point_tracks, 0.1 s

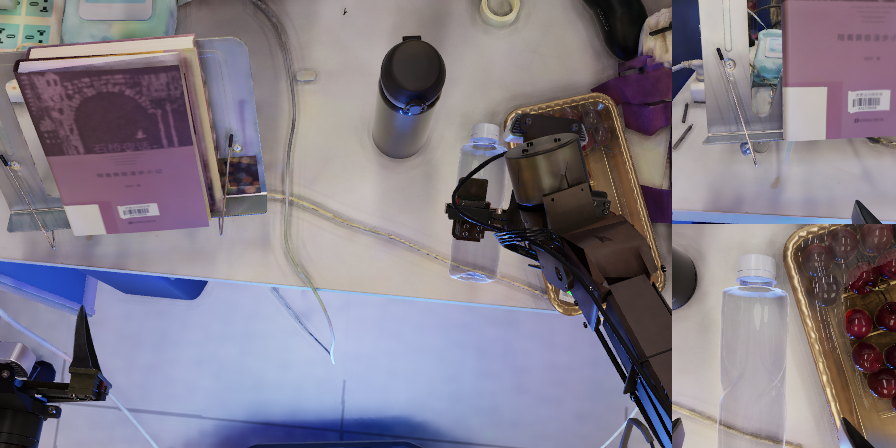R 184 -20 940, -6 -21 98, 99 10 8, 74. L -298 91 906, 8 -90 42, 100 6 -5, 88. Camera 1031, 0 -19 -98
0: (546.6, 230.1, 0.823)
1: (468.9, 200.2, 0.936)
2: (557.5, 209.2, 0.943)
10: (9.2, 435.7, 0.855)
11: (90.0, 318.9, 0.903)
12: (-15.8, 311.7, 0.909)

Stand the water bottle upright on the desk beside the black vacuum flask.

0: (543.5, 219.0, 0.826)
1: (464.3, 200.0, 0.940)
2: (550.9, 210.2, 0.949)
